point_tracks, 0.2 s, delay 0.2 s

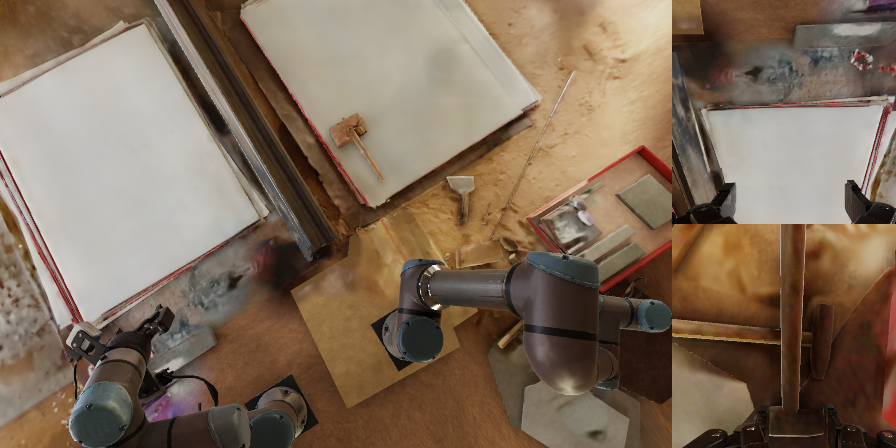R 756 272 1286, 0 18 98, 70 -70 13, 46. L -407 201 868, -25 -24 94, -86 51 -10, 87. Camera 1408, 0 -18 -98
0: (604.4, 313.2, 1.168)
1: (573.3, 319.8, 1.282)
2: (586.5, 304.2, 1.290)
10: (129.1, 350.3, 0.756)
11: (118.0, 333.8, 0.863)
12: (164.4, 306.6, 0.874)

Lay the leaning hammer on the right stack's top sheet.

0: (598.1, 313.7, 1.194)
1: (567.9, 320.3, 1.308)
2: (581.1, 304.8, 1.317)
